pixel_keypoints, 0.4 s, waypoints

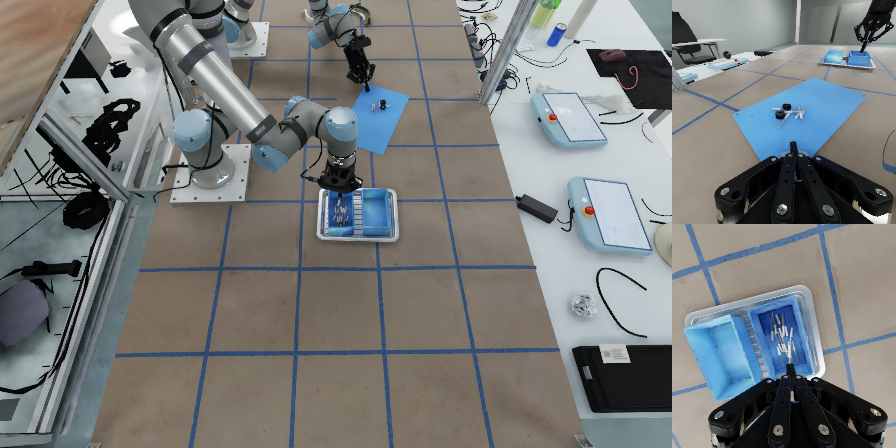R 16 -97 1098, 0 48 88, -97 -23 12, 3. L 127 -547 1410, 36 92 13, -90 38 -21, 0. Camera 993, 0 -48 -88

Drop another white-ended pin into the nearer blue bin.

R506426520510461518500458519 L521255501529300501533298502
